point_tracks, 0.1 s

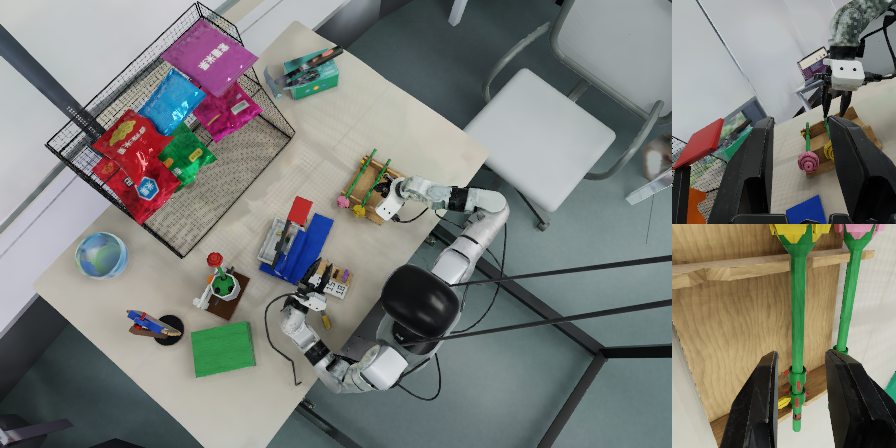R 128 -96 1337, -48 -4 87, -70 -58 -41, 25. L -27 104 1173, 51 -86 1, 80 47 37, 29. Camera 1331, 0 -28 -96
0: (405.9, 189.5, 1.232)
1: (385.5, 195.4, 1.346)
2: (375.1, 185.9, 1.328)
10: (301.3, 305.9, 1.172)
11: (333.1, 269.4, 1.182)
12: (317.5, 260.8, 1.164)

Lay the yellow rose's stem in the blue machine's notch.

0: (405.9, 189.4, 1.232)
1: (385.7, 195.3, 1.347)
2: (375.0, 185.5, 1.327)
10: (302.6, 303.9, 1.175)
11: (336.2, 269.2, 1.182)
12: (320.9, 259.9, 1.164)
